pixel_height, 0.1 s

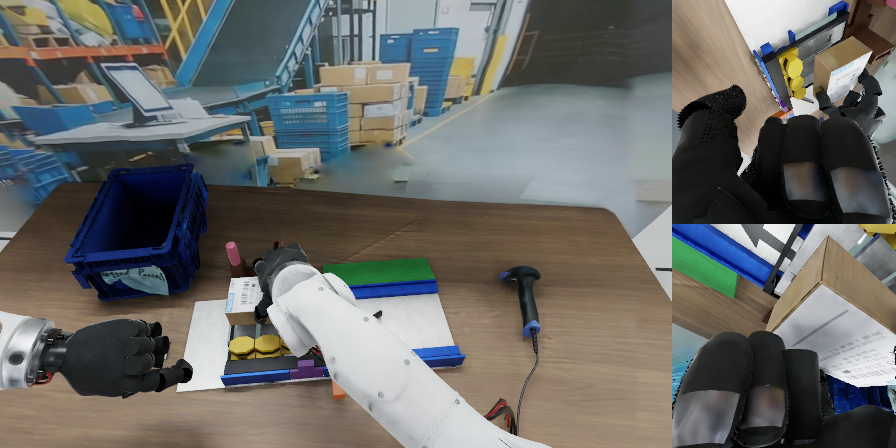R -115 592 386, -33 94 -4, 6 -2 -100, 67, tips -40 -100 195, -31 -189 195, -19 -128 102, 4 -122 105, 16 -120 95. L -254 533 224, 25 97 8, 91 -26 32, 34, tips -21 112 194, -22 161 198, -21 118 118, -1 113 120, 10 115 110. Camera 684, 0 71 70, 100 1 0

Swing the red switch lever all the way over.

R277299091500500500484t500500500i499499500r500500500 L164370151500500500503i500500500m500500500r500500500
